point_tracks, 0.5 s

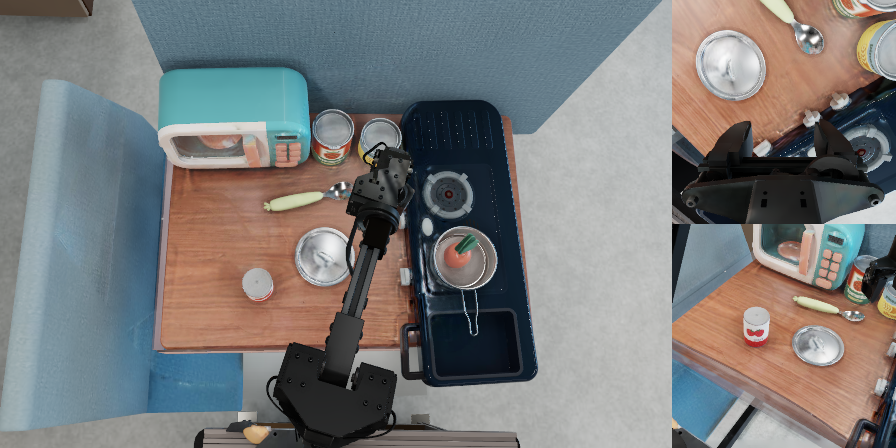R 58 -25 809, -4 27 96, 54 -81 25, 51. Camera 911, 6 -26 -96
0: (387.7, 177.0, 0.693)
1: (364.2, 226.7, 0.800)
2: (390.1, 186.8, 0.818)

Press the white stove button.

0: (386.9, 172.5, 0.689)
1: (364.3, 226.2, 0.794)
2: (390.3, 185.7, 0.813)
